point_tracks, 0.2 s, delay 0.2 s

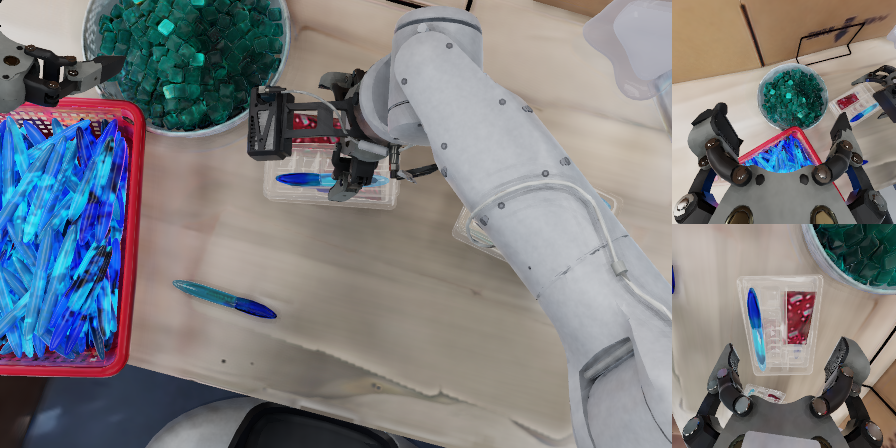R 0 -89 881, -35 13 93, 3 -99 15, 120. L -251 -184 732, 43 -58 69, 86 50 -11, 121. Camera 926, 0 -16 -99
0: (378.5, 115.8, 0.769)
1: (333.5, 205.5, 0.870)
2: (337.6, 82.6, 0.891)
10: (-33.9, 84.7, 0.649)
11: (126.9, 61.7, 0.725)
12: (1.9, -11.2, 0.740)

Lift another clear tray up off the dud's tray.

0: (374.9, 124.9, 0.798)
1: (333.0, 211.5, 0.900)
2: (335.9, 92.0, 0.921)
